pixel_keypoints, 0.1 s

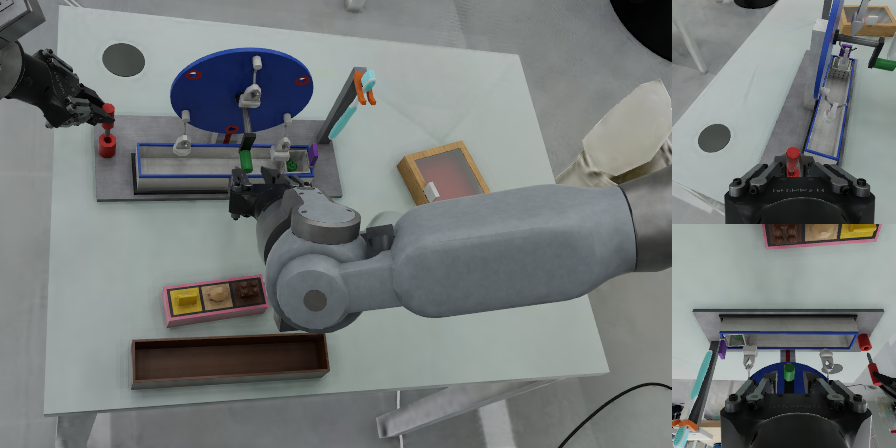R -105 -63 844, -33 -37 87, -94 3 -34, 31. L -289 -140 871, 31 12 94, 45 86 -25, 16. Camera 880, 31 -42 -86

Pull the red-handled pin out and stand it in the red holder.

R440474500433424499397424501 L205297508276349509270331505
